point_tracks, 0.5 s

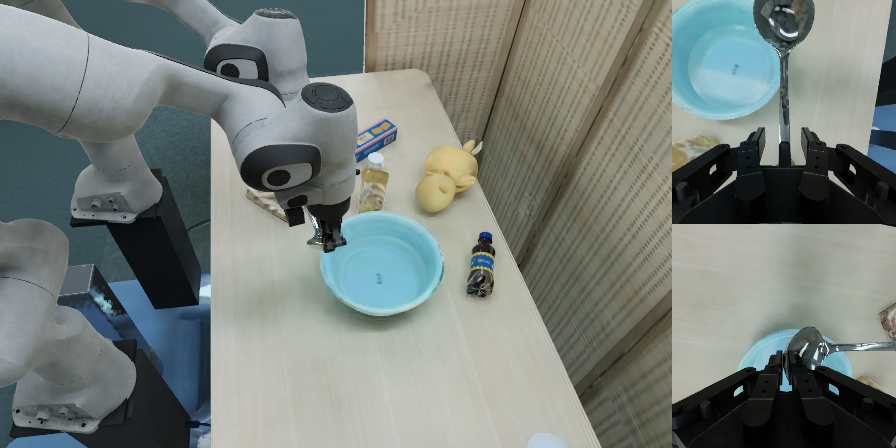R -14 33 916, -1 62 78, -32 -74 59, 6. L -72 -88 1024, 9 82 57, -94 27 -23, 40. Camera 962, 0 -62 -78
0: (328.0, 199.3, 0.821)
1: (330.6, 247.6, 0.908)
2: (326.2, 236.7, 0.923)
10: (292.8, 127.6, 0.956)
11: (287.4, 185.0, 1.017)
12: (314.8, 177.9, 1.031)

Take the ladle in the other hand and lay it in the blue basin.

0: (328.0, 199.3, 0.821)
1: (330.1, 246.2, 0.910)
2: (326.7, 237.9, 0.921)
10: (292.6, 137.7, 0.968)
11: (287.5, 193.8, 1.029)
12: (314.7, 186.8, 1.042)
